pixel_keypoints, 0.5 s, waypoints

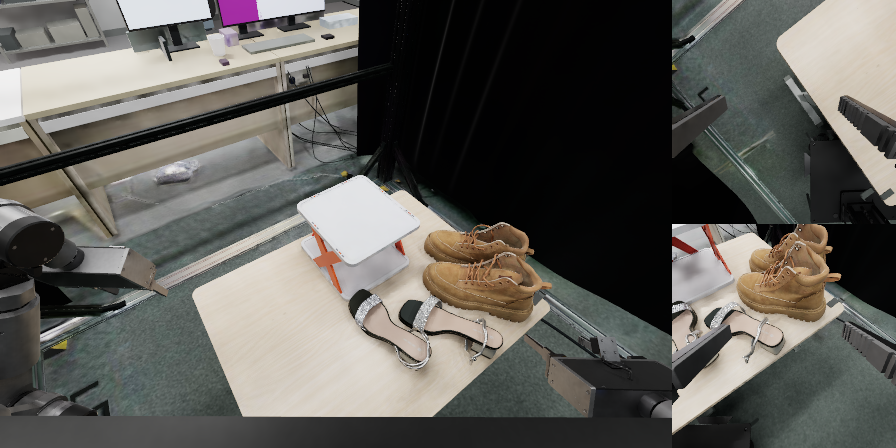R 401 212 579, -1 -11 99, 100 3 1, 92. L -388 131 627, 2 46 89, 100 2 -3, 92. Base. Camera 779, 1 -69 -72

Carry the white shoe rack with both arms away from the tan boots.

R777733500689673500750676500 B513478525
